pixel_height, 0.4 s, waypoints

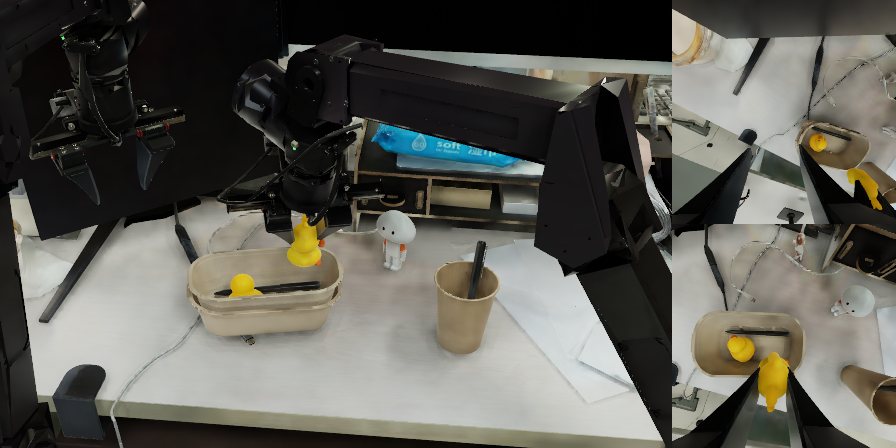R -36 470 682, -8 92 37, 98 1 19, 25. L -251 422 712, -5 99 9, 85 -1 53, 53. Camera 610, 0 55 83, 100 0 0

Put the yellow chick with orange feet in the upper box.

R295247114500500500475 L120188187500500500501
